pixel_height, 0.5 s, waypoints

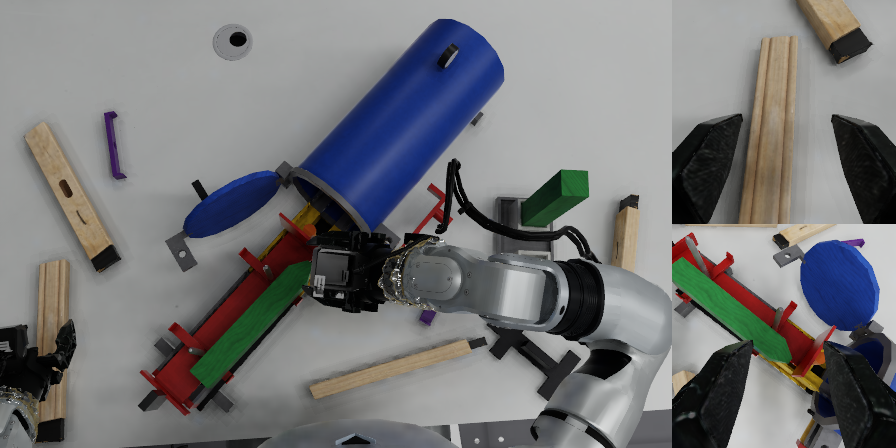R -24 644 105, -73 66 19, 10 -17 98, 43. L -366 785 46, -8 68 73, 99 -1 12, 54. Camera 839, 0 97 23, 100 0 0

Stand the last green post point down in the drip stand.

R284290182503462473501 L044337051496499501501
